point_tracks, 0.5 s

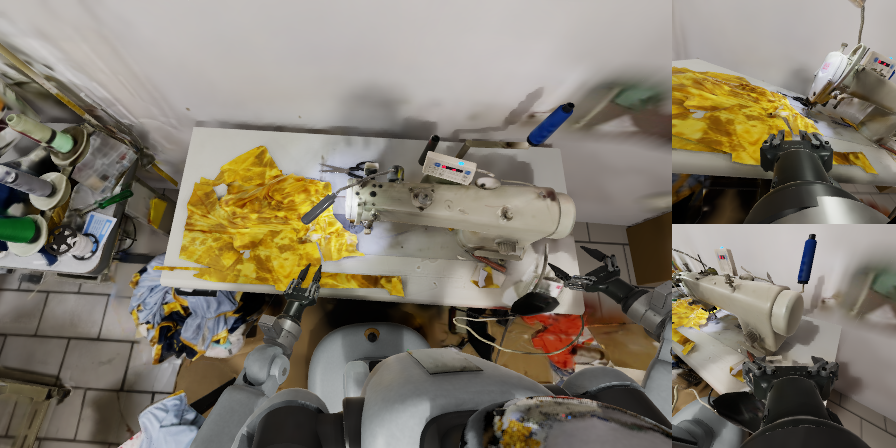R 597 79 900, -35 -51 79, 90 -41 14, 102. L -62 123 983, 33 -72 61, 91 7 -41, 35. Camera 1009, 0 -31 -95
0: (609.0, 283.9, 0.805)
1: (545.2, 264.3, 0.891)
2: (582.8, 244.6, 0.908)
10: (297.4, 303.0, 0.910)
11: (322.8, 268.1, 0.971)
12: (305.9, 265.8, 0.994)

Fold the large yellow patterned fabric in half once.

10: (291.6, 305.1, 0.878)
11: (318.3, 269.0, 0.940)
12: (300.8, 266.5, 0.963)
